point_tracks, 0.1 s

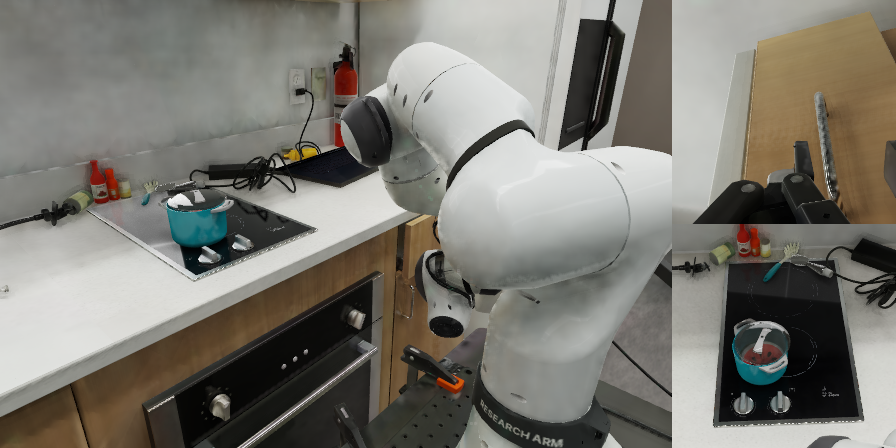R 345 57 1194, 35 -45 82, -20 82 54, 42. Camera 587, 0 -92 -39
0: (460.1, 269.6, 1.096)
1: (470.1, 236.1, 1.178)
2: (461.8, 254.7, 1.211)

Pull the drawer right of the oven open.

0: (459.3, 267.9, 1.100)
1: (468.8, 234.0, 1.181)
2: (460.5, 252.3, 1.215)
